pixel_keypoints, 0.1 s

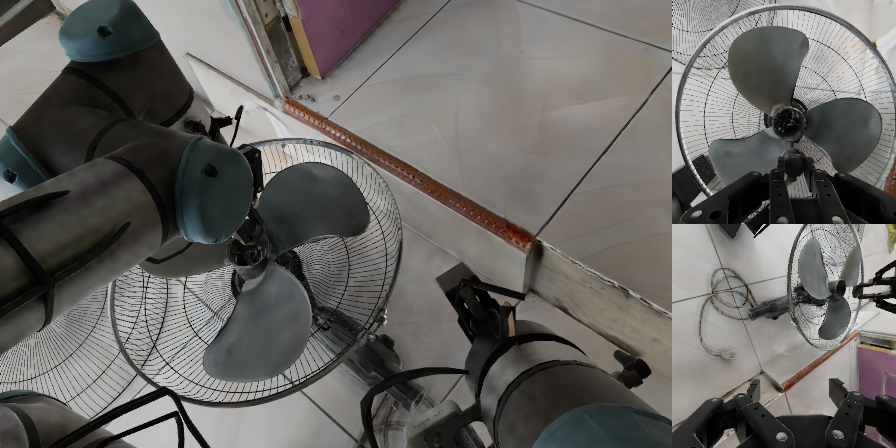R 137 96 516, 7 -7 100, -55 -84 -2, 83. L -117 1 735, 28 56 78, 58 -75 32, 27. Camera 873, -21 -53 -82

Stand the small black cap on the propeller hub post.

R682721500680730500617583500 L385451540429522528419540541
